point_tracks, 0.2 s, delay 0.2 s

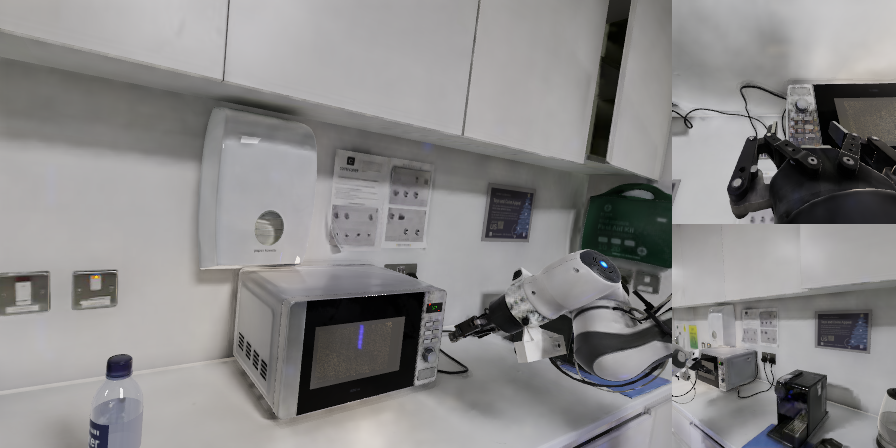R 295 260 877, -45 56 69, -85 -5 -52, 88. Camera 469, 10 -99 -9
0: (503.5, 316.2, 0.794)
1: (479.4, 334.4, 0.905)
2: (447.6, 339.3, 0.849)

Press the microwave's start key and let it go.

0: (502.6, 316.2, 0.794)
1: (478.6, 334.4, 0.905)
2: (446.8, 339.3, 0.850)
